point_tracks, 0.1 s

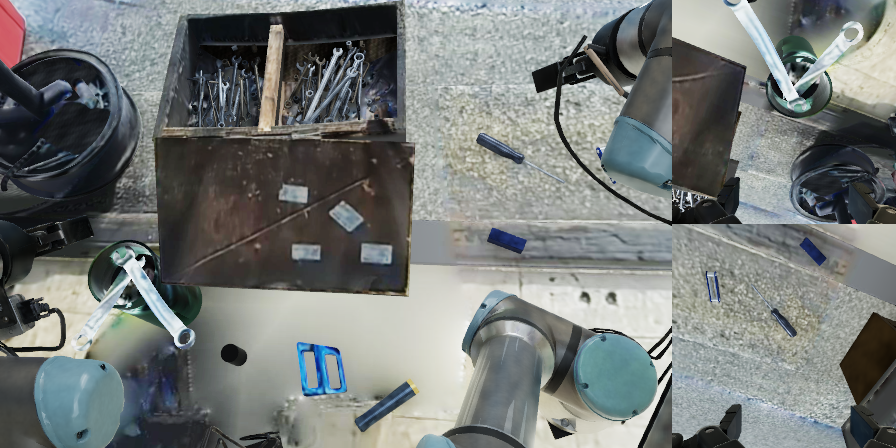R 317 -204 736, -3 -10 99, -95 30 0, 88. L -375 16 731, -1 -13 99, -96 29 3, 87. Camera 1064, -13 -36 -93
0: (622.8, 52.6, 0.617)
1: (611.6, 58.9, 0.736)
2: (534.9, 83.4, 0.736)
10: (-0.5, 253.4, 0.612)
11: (15.0, 248.0, 0.732)
12: (91.4, 224.9, 0.729)

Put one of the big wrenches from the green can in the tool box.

10: (8.5, 260.0, 0.630)
11: (28.2, 258.3, 0.753)
12: (99.5, 231.5, 0.746)
